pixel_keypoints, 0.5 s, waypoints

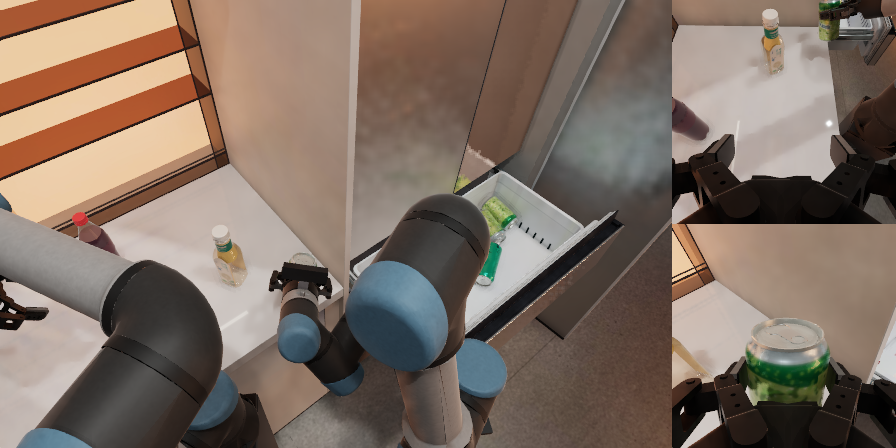R -81 114 1065, -5 -32 95, 98 15 10, 64. L -532 126 803, 49 20 85, 62 61 -50, 85. Camera 1312, 0 -63 -78

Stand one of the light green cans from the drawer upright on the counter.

R457588581437537550463530549 L130598500
